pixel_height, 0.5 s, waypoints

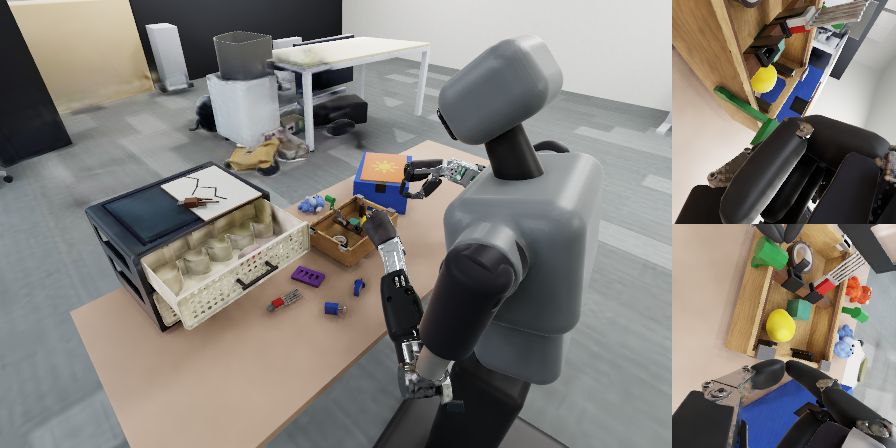R 190 536 876, -67 74 1, -70 -64 31, 0, tips 24 39 154, 9 47 146, -2 34 79, -16 33 80, -26 24 71. L 127 561 787, -3 34 94, -39 -87 30, 0, tips -24 38 155, -10 47 144, 2 34 81, 17 33 81, 27 23 72. Camera 679, 0 59 81, 100 0 0

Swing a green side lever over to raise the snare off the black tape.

R401195143500500500500t500499500i500499500 L384221110498500500500i500500500
